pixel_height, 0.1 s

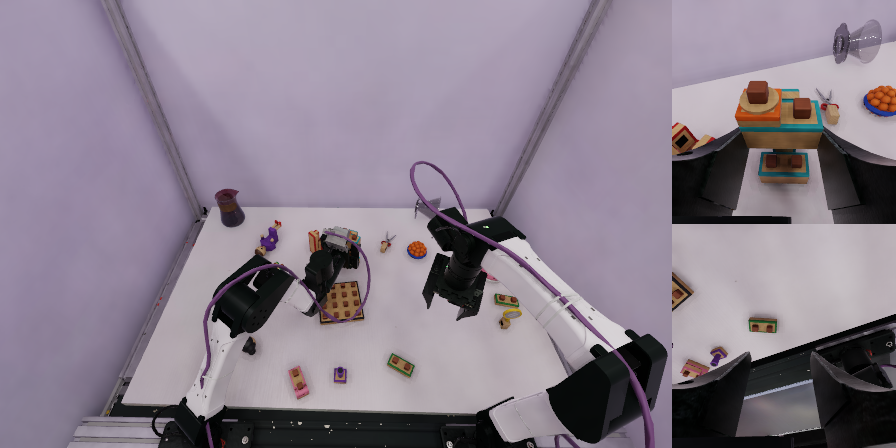R 243 628 351, 10 98 18, 89 0 -46, 60. L 36 719 627, 43 -9 90, 90 -2 -43, 63. Camera 825, 0 71 70, 100 1 0

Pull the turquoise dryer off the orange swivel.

R445307197500500500499 L354243140502521497459
